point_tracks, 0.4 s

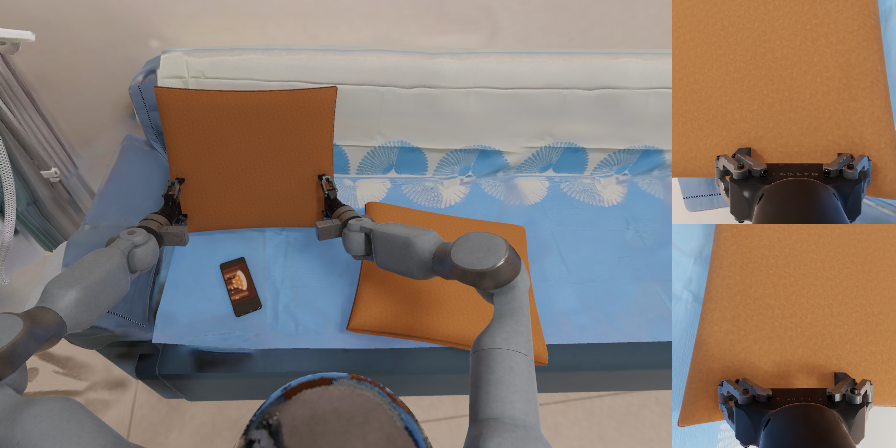R -54 -109 1179, -39 -49 78, 0 -84 -54, 96. L -434 -94 1134, 8 -53 85, -5 85 53, 96. Camera 1020, 2 -61 -79
0: (333.5, 206.2, 1.086)
1: (318.7, 204.9, 1.210)
2: (317.6, 170.8, 1.148)
10: (169.8, 212.3, 1.033)
11: (190.9, 208.9, 1.165)
12: (184.8, 173.6, 1.103)

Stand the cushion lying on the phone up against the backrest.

0: (325.7, 199.5, 1.147)
1: (310.0, 198.4, 1.268)
2: (309.1, 166.3, 1.205)
10: (186.0, 202.9, 1.101)
11: (205.7, 200.2, 1.233)
12: (200.7, 167.1, 1.170)
